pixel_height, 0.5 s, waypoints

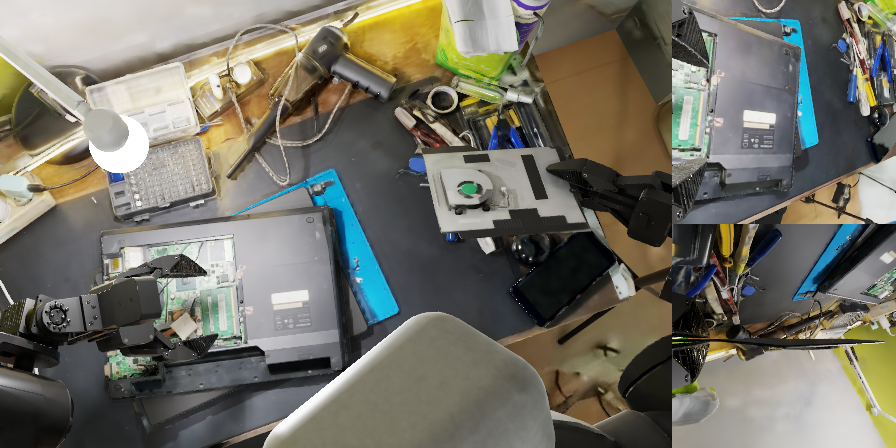R 296 1014 277, -86 28 43, -2 -86 52, 2. L -167 1035 100, 65 74 16, 20 3 -98, 77. Camera 1155, 0 98 20, 100 0 0

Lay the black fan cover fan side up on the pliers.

R587160091543526492498 L214309082494506526501
